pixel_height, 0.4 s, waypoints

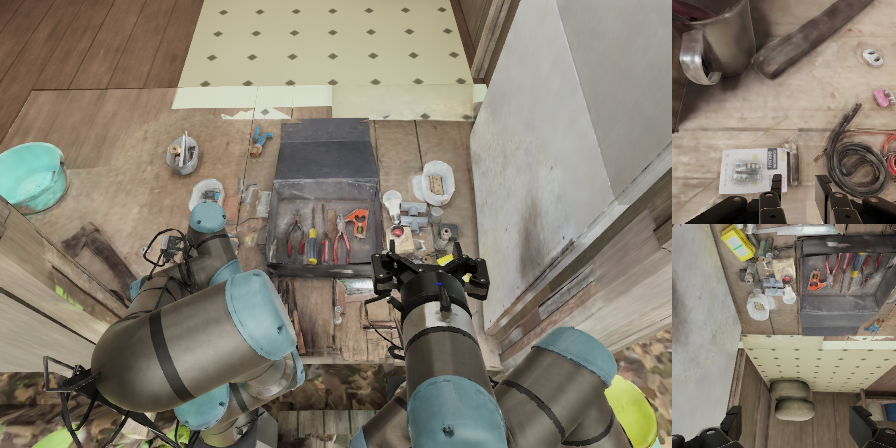R 124 520 291, 10 50 86, -100 5 8, 87. L -403 1014 483, -39 92 -1, -2 0 100, 31. Camera 1086, -1 84 54, 100 1 0

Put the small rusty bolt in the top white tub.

R423247566500500500501 L191283016500500499495
